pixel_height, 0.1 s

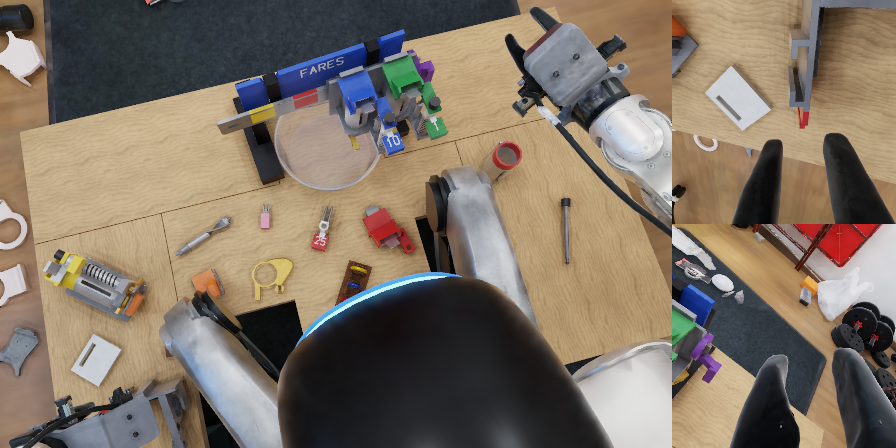R 199 476 314, -42 29 86, 67 -54 51, 24. L -307 685 -97, -5 98 21, 32 22 -92, 25. Camera 942, 0 97 22, 100 0 0

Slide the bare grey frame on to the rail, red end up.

R527032466500500500499 L098421239500500501501
